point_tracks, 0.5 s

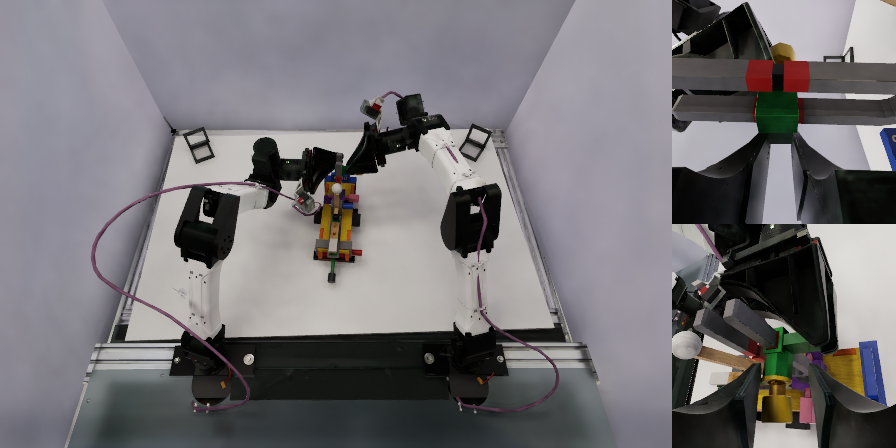R 38 -151 960, -97 20 14, 1 -57 83, 40. L 6 -165 978, 100 4 -5, 2 52 86, 19. Camera 961, -1 -51 -86
0: (397.3, 154.5, 0.943)
1: (351.1, 170.2, 0.935)
2: (350.5, 160.0, 0.984)
10: (292.5, 159.4, 0.984)
11: (338.3, 165.9, 0.994)
12: (338.0, 155.9, 0.961)

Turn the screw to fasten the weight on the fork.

0: (401.3, 165.5, 0.960)
1: (354.6, 173.2, 0.943)
2: (354.3, 162.8, 0.993)
10: (288.4, 158.3, 0.987)
11: (334.0, 161.4, 0.991)
12: (333.8, 156.2, 0.974)
